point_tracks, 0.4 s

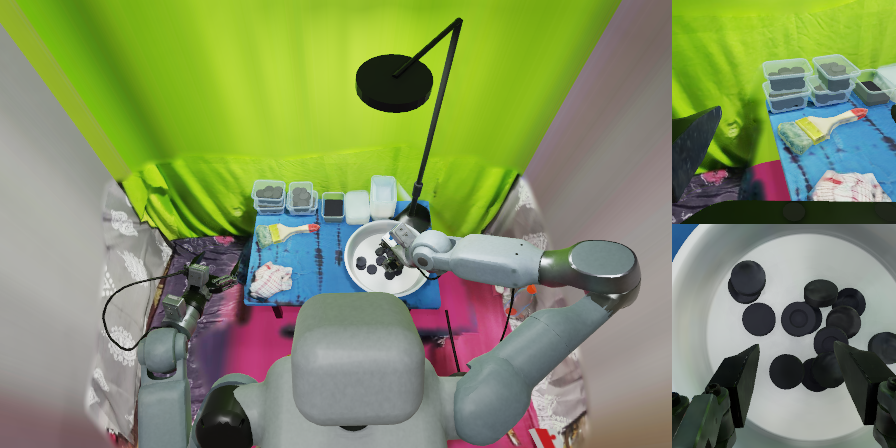R 164 111 1256, -22 16 96, 72 -63 28, 51. L -309 86 1098, 24 -65 72, 97 21 -14, 101. Camera 1216, -1 -54 -84
0: (403.3, 256.1, 1.140)
1: (380.6, 267.0, 1.246)
2: (396.3, 252.1, 1.265)
10: (201.6, 289.3, 1.012)
11: (243.6, 260.3, 1.090)
12: (202.2, 250.7, 1.106)

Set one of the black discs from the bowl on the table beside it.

0: (403.5, 255.0, 1.156)
1: (381.5, 265.9, 1.261)
2: (395.5, 252.4, 1.280)
